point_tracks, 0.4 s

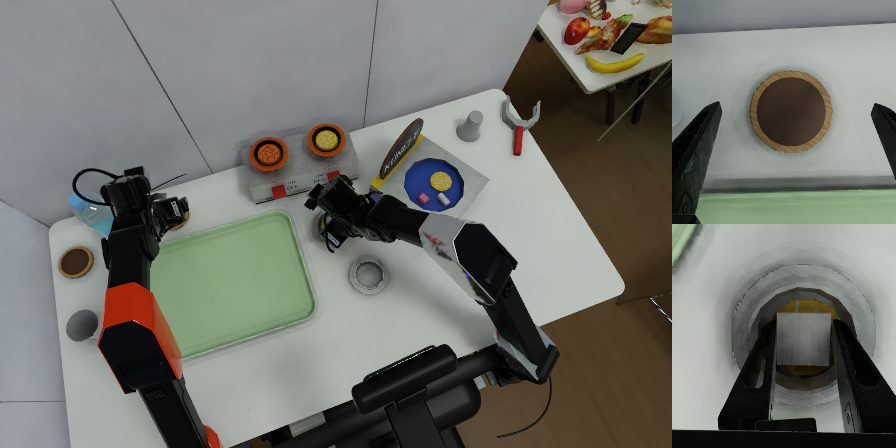R -9 2 948, -40 4 91, 59 -75 30, 31. L -382 -35 899, -19 -30 94, 96 -27 11, 92. Camera 903, 0 -36 -93
0: (355.2, 222.8, 0.838)
1: (325.5, 233.3, 0.940)
2: (338.6, 216.8, 0.955)
10: (149.2, 224.2, 0.787)
11: (187.9, 201.4, 0.905)
12: (136.6, 214.8, 0.893)

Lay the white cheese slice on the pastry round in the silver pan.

0: (355.3, 222.6, 0.837)
1: (323.4, 235.5, 0.937)
2: (340.5, 214.2, 0.957)
10: (149.2, 224.2, 0.787)
11: (188.1, 201.3, 0.905)
12: (136.4, 214.9, 0.893)
